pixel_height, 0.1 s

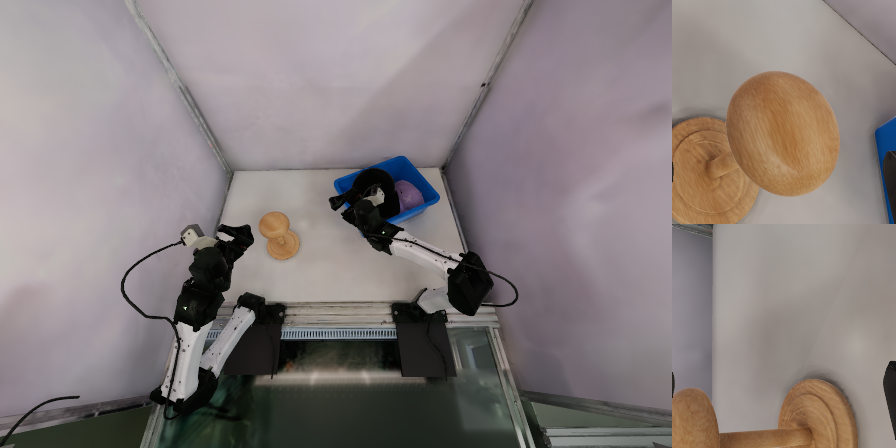R 5 726 513, -36 30 89, 60 80 -2, 88. L -321 651 350, -21 22 95, 76 -57 30, 88. Camera 976, -2 86 51, 100 2 0

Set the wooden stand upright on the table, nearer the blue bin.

R329206254503493521500 L237235325
